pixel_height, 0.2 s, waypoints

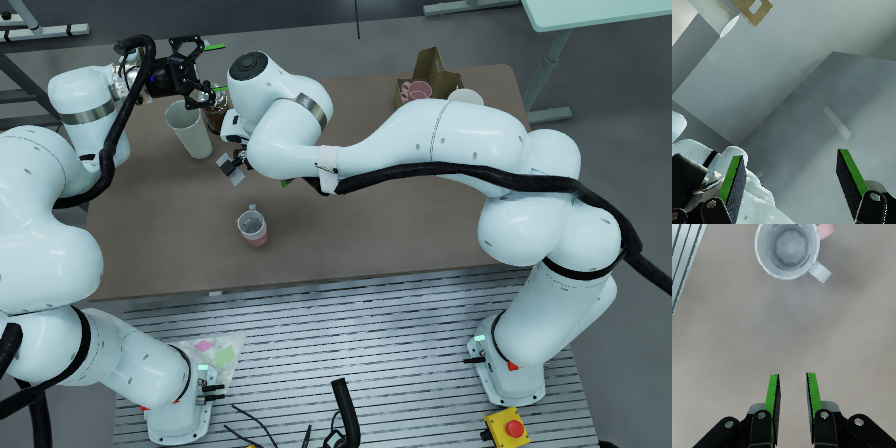R -139 955 531, 4 100 -6, -65 7 76, 26. L -237 774 688, 98 -1 19, -14 -67 73, 76. Camera 1131, -2 92 40, 100 2 0

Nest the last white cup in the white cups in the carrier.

R272184170500491499501 L228067356500500500499
